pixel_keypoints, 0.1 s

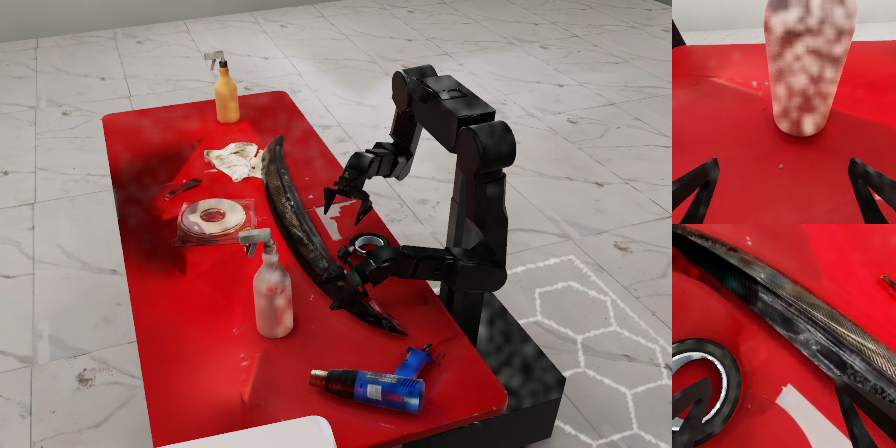R 16 -23 2008, -37 93 -9, -88 -32 34, 100. L -22 178 1717, -86 50 -6, -35 -50 79, 99. Camera 1208, 0 -83 -56

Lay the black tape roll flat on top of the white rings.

R528445492535511494497493498 L532569500484586498498625502
